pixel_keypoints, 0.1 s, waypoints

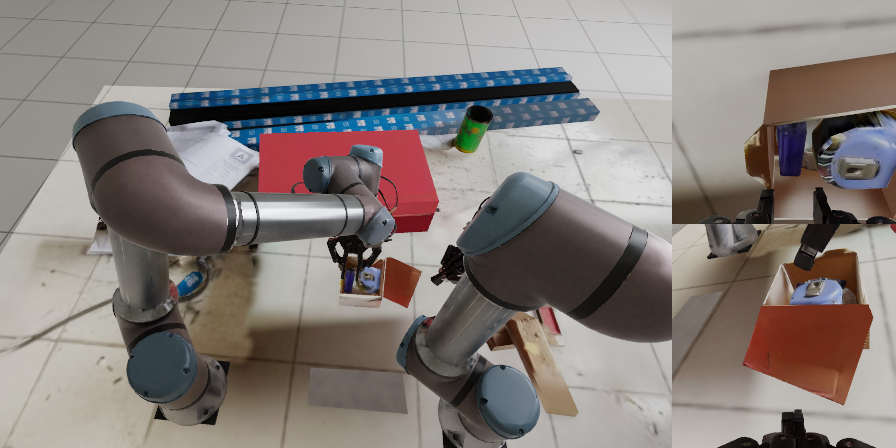R 262 144 963, -70 60 39, -11 -63 77, 1. L 37 128 945, -11 94 33, 99 14 -8, 30. Camera 939, 2 -57 -82

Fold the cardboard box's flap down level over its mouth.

R639544499601585503599579497 L504494443511563460488558461
